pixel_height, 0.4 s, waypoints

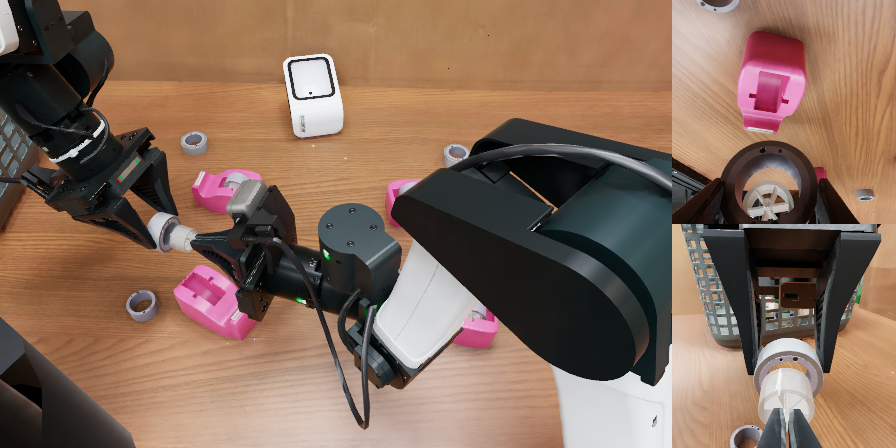R -144 415 305, -94 1 33, 33 1 94, 3. L -194 404 325, 43 89 -16, 32 2 95, 41. Camera 545, 0 78 63, 100 0 0

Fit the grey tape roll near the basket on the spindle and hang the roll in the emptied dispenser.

R202245128500500500497 L160224142500500499494
